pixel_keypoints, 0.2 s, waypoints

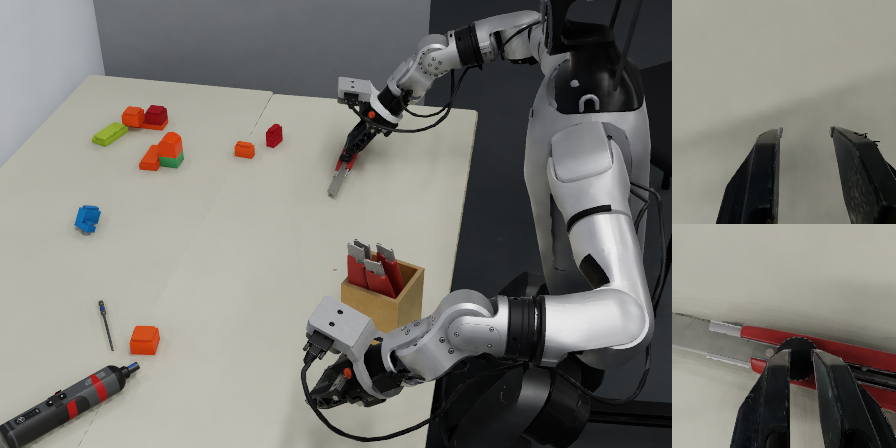R 23 -127 1519, -62 65 44, 0 -56 83, 9. L -19 188 1010, -65 36 67, 44 -53 72, 24. Camera 819, 0 -81 -59

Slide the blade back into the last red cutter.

R567306525525386529525376526 L556707500493728502473770498
